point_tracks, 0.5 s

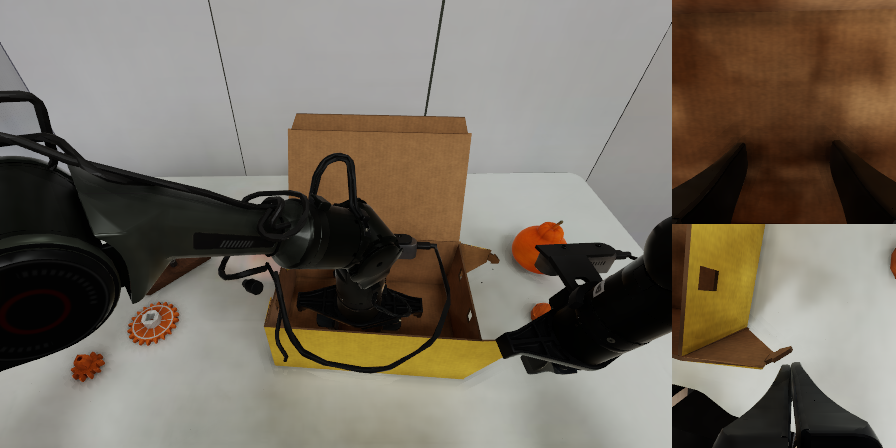R 233 159 425, -16 60 78, 98 -1 21, 0. L 34 149 536, 4 60 80, 100 4 -8, 60. Camera 491, -2 -73 -68
0: (609.9, 318.1, 0.331)
1: (525.9, 359.5, 0.422)
2: (540.5, 358.0, 0.427)
10: (359.7, 286.8, 0.440)
11: (385.5, 325.4, 0.533)
12: (331.9, 322.3, 0.539)

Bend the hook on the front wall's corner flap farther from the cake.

0: (606.9, 314.4, 0.335)
1: (524.4, 356.0, 0.427)
2: (538.9, 354.6, 0.431)
10: (354.8, 302.1, 0.451)
11: (376.9, 341.7, 0.542)
12: (324.4, 337.5, 0.545)
